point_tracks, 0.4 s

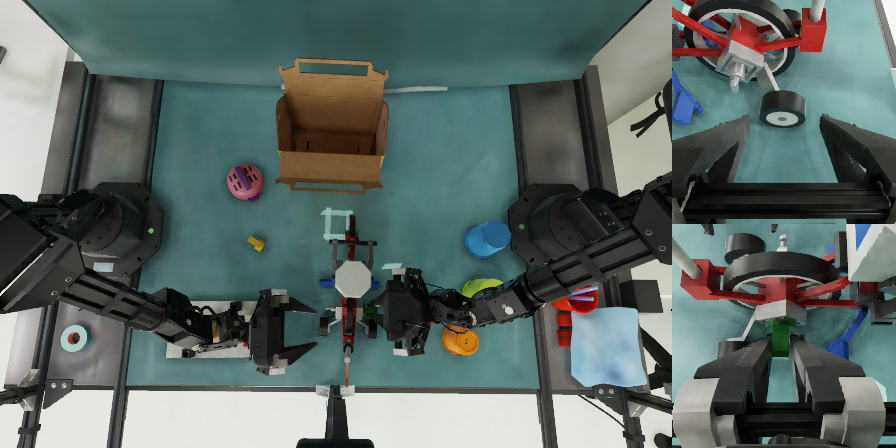R 78 169 712, -67 15 73, 2 -98 22, 11. L -53 206 719, 85 11 52, 1 98 -21, 54. Camera 784, 0 -21 -98
0: (427.8, 311.7, 0.625)
1: (375.9, 318.4, 0.709)
2: (375.8, 302.0, 0.716)
10: (250.5, 331.0, 0.657)
11: (309.2, 347.8, 0.712)
12: (309.6, 309.0, 0.727)

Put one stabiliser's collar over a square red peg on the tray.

0: (427.8, 311.8, 0.624)
1: (375.8, 315.5, 0.710)
2: (375.7, 305.0, 0.714)
10: (252.8, 327.6, 0.661)
11: (310.1, 347.4, 0.714)
12: (312.2, 308.6, 0.730)
